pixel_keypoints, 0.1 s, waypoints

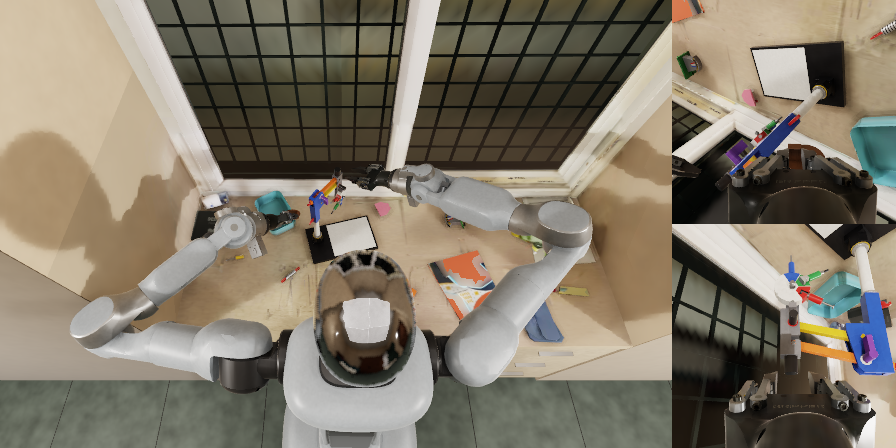R 50 -164 1253, -72 -19 67, -56 72 -41, 37. L -134 -22 1234, 46 -13 88, -83 29 48, 16. Camera 1309, -2 -50 -86

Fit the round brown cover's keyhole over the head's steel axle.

R540431508516419506507433509 L437496500457491497462488503
